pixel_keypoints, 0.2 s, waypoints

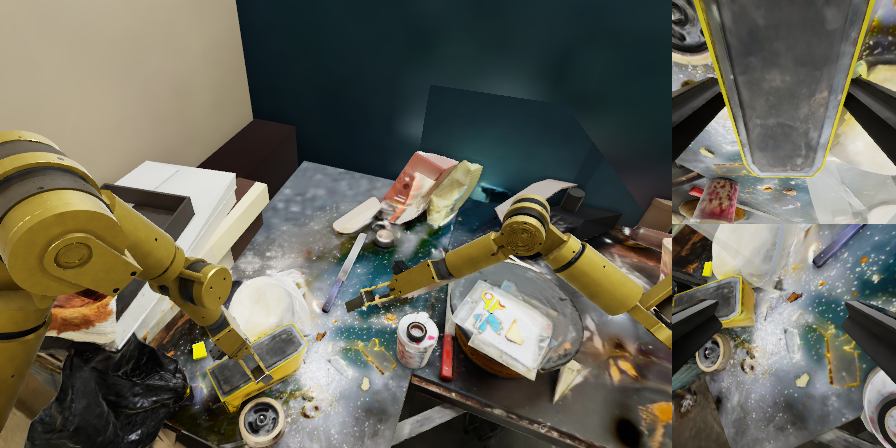R 60 177 857, -61 43 67, 74 1 67, 91. L -172 307 869, 21 62 76, -58 -55 61, 89. Camera 879, 0 -75 -66

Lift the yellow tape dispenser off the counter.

R567595499508627496545616501 L402676503415687493432728514
